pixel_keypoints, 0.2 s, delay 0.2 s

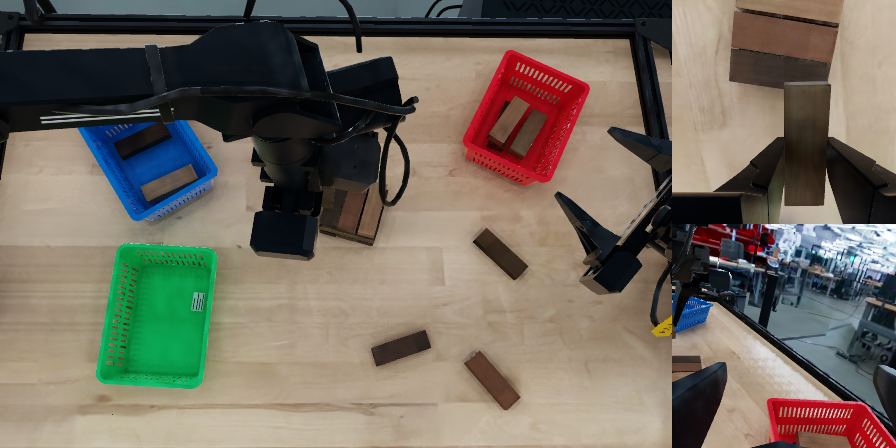R 256 -55 581, -75 -62 21, 64 -77 1, 80. L -39 -37 654, 6 29 96, -12 95 -28, 22. Camera 708, 3 -29 -96

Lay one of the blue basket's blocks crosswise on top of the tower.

R856530500723475500786361500 L482399503488482504494445499
